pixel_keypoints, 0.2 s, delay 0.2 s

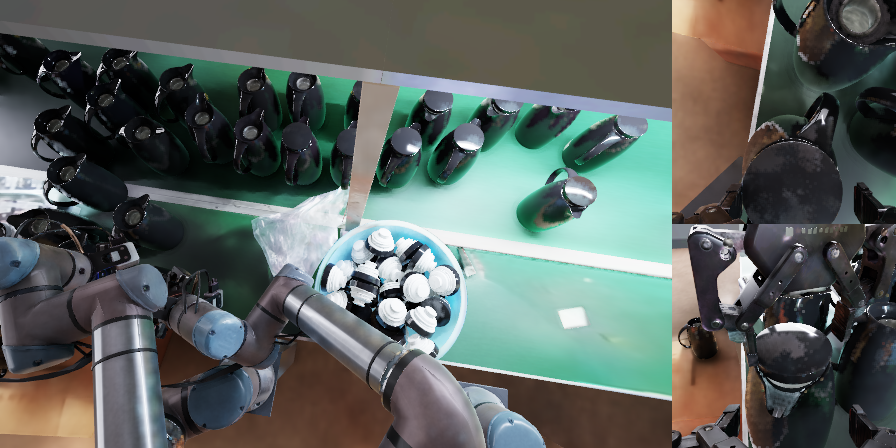R -423 164 801, -73 -10 67, 35 -90 25, 88. L -478 133 785, 0 26 97, -1 -97 26, 87. Camera 1001, 0 -26 -97

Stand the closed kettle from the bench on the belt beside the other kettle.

R339625483307636485328573482 L251576475293548480285624477
